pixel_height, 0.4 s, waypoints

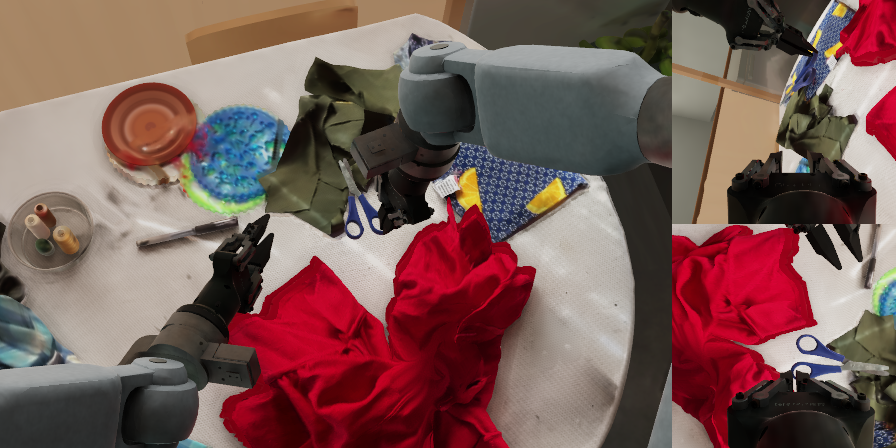R 63 1084 436, -17 98 -10, -44 2 90, 5. L -88 1072 430, 37 41 84, 12 87 -48, 30. Camera 1236, 0 93 38, 100 0 0

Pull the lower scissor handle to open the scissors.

R364222151499492503495 L287236162519519513501
